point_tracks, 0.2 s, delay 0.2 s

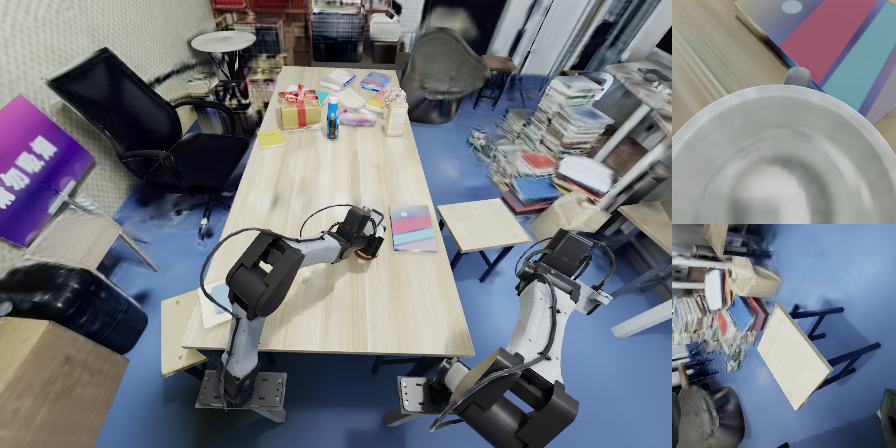R 532 121 672, 68 9 72, -44 84 31, 98. L 112 40 901, 50 -6 87, 77 48 -41, 78. Camera 802, 3 -64 -77
0: (545.8, 275.4, 0.585)
1: (568.8, 253.6, 0.654)
2: (536.1, 291.5, 0.690)
10: (354.1, 240.3, 0.797)
11: (382.6, 243.7, 0.881)
12: (358.0, 228.7, 0.921)

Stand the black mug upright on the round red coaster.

0: (545.7, 275.4, 0.585)
1: (568.8, 253.5, 0.654)
2: (536.1, 291.5, 0.690)
10: (353.8, 241.2, 0.804)
11: (376.3, 241.5, 0.898)
12: (362.0, 232.8, 0.921)
